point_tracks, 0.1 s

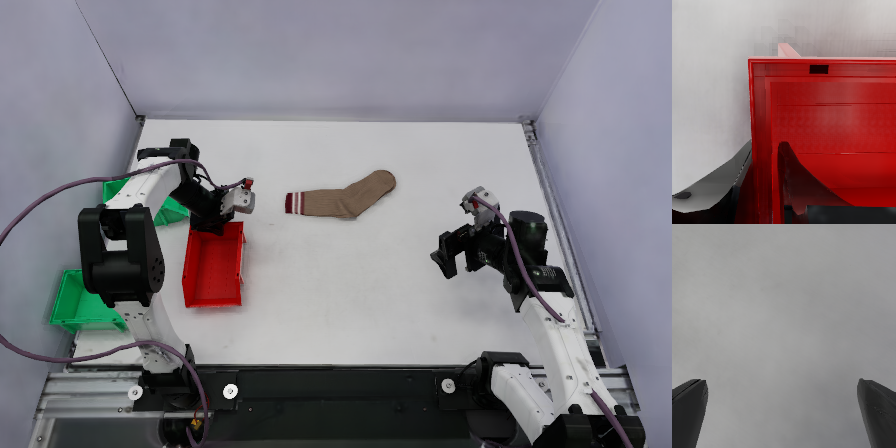R 243 42 912, -49 -33 81, 84 -44 32, 86. L -266 11 1019, 47 45 76, 6 85 -53, 8. Camera 946, 1 -52 -85
0: (498.5, 268.3, 0.815)
1: (433.5, 256.4, 0.895)
2: (471.9, 232.9, 0.929)
10: (183.7, 203.9, 0.927)
11: (221.1, 234.0, 1.011)
12: (222.1, 223.6, 1.026)

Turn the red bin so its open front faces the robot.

0: (498.5, 268.3, 0.815)
1: (433.5, 256.3, 0.895)
2: (471.9, 232.8, 0.929)
10: (187.7, 211.3, 0.941)
11: (225.3, 240.7, 1.021)
12: (226.3, 233.6, 1.033)
